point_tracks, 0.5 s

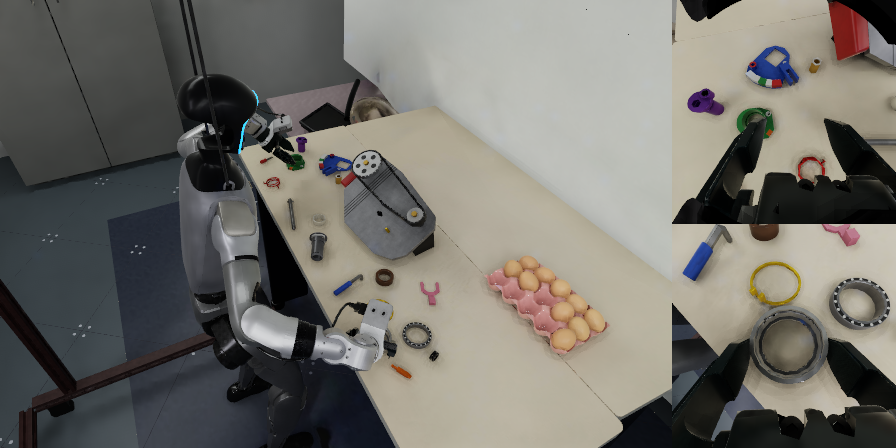R 82 246 989, 23 8 97, 93 27 -24, 72. L -133 -206 1391, 70 47 53, 13 65 -75, 66. Camera 863, 0 -74 -67
0: (365.0, 349.7, 0.873)
1: (353.9, 332.0, 1.000)
2: (395.0, 346.4, 0.979)
10: (260.2, 132.2, 1.328)
11: (292.6, 163.3, 1.359)
12: (291.0, 147.8, 1.424)

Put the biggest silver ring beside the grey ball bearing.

0: (364.5, 352.4, 0.869)
1: (363.0, 338.8, 0.991)
2: (386.2, 347.4, 0.978)
10: (259.5, 130.4, 1.328)
11: (292.5, 160.8, 1.361)
12: (290.2, 145.2, 1.425)
